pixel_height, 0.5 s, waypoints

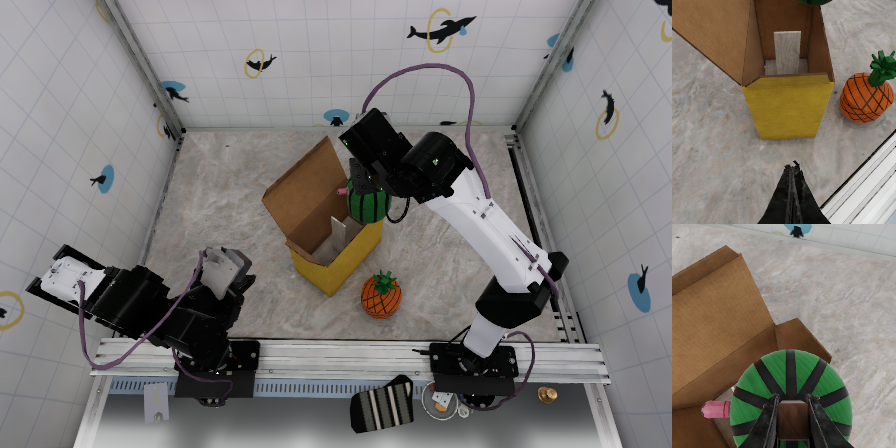R 50 569 452, -14 73 67, 98 -1 21, 15. L -183 645 254, 54 58 61, 75 -1 -66, 0. Camera 946, -3 87 50, 100 3 0

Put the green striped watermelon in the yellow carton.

R351160361501498504485 L249281301500500500500
